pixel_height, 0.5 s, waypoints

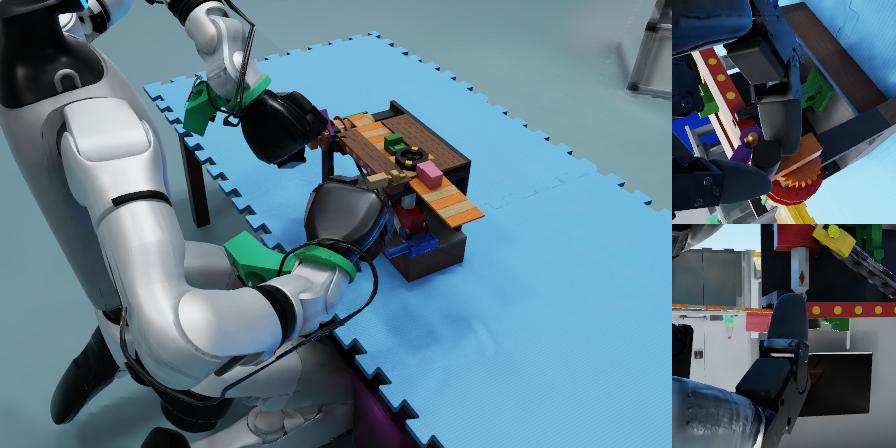R 16 513 640, 34 70 63, 1 -67 74, 51, tips 3 55 128, 0 115 121, -42 46 51. L -54 479 839, 41 32 85, -23 -87 44, 14, tips -4 -80 126, -5 -101 122, -46 -48 60. Camera 655, 0 62 79, 100 0 0

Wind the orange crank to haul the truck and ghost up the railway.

R349229142500500500507t500501500i500499500m500500500 L295124171500501499486t500501500i500499500
